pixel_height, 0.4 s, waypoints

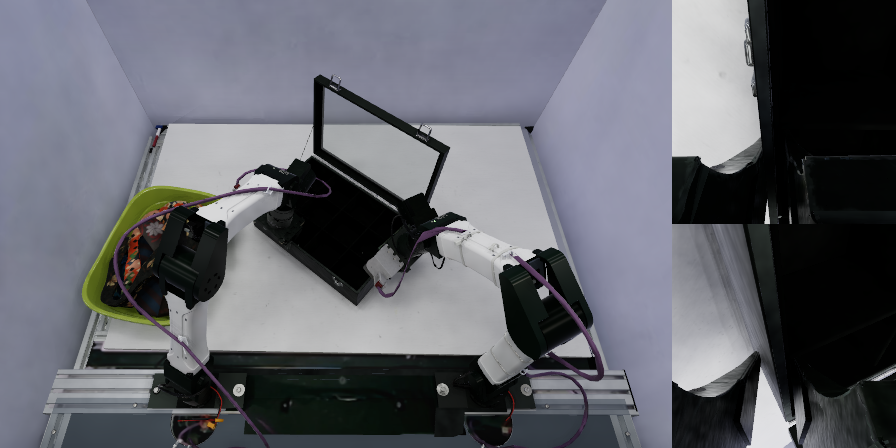R 151 891 487, -29 91 29, -64 -41 65, 23. L -133 898 495, -22 97 14, 64 3 77, 9. Camera 945, -1 85 52, 100 1 0

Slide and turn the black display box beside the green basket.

R393268065507530498477 L281235058501539498491
